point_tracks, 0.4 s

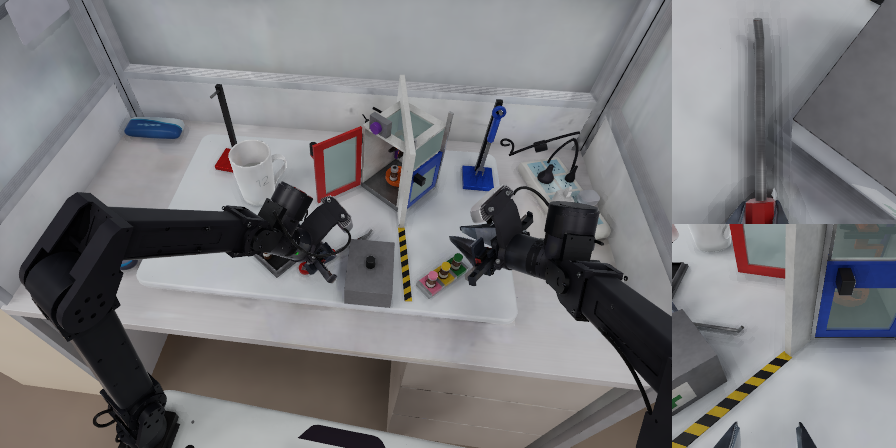R 217 20 743, -62 -23 75, 72 -55 42, 28. L -14 60 845, 54 22 81, 54 65 -53, 12. Camera 710, -2 -62 -78
0: (527.8, 255.6, 0.653)
1: (453.3, 243.6, 0.733)
2: (469.9, 228.0, 0.753)
10: (291.0, 243.0, 0.747)
11: (333.3, 260.1, 0.836)
12: (324.7, 248.9, 0.853)

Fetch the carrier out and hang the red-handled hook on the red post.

10: (279.9, 203.6, 0.728)
11: (321.8, 221.6, 0.823)
12: (315.7, 215.3, 0.834)
